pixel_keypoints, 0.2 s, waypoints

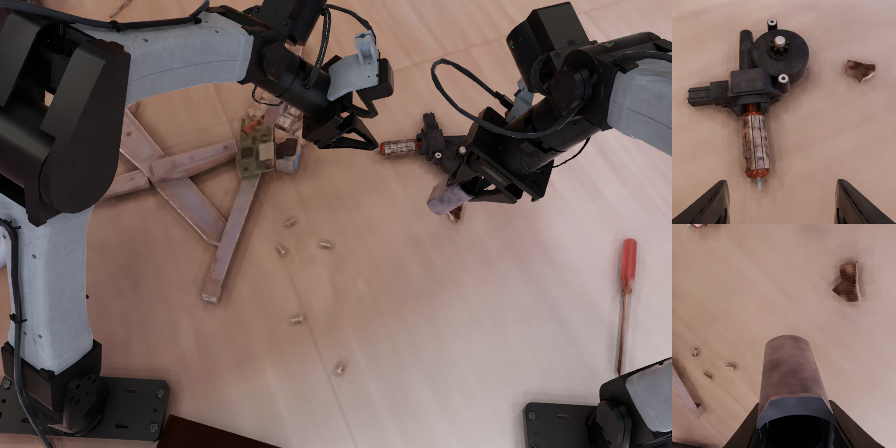R 157 -48 695, -43 35 83, 80 57 18, 29. L 44 -133 775, 74 33 59, -2 88 -47, 52. Camera 709, 0 -48 -88

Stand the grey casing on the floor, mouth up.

R714401467649465490662480476 L478304515539391534531335530
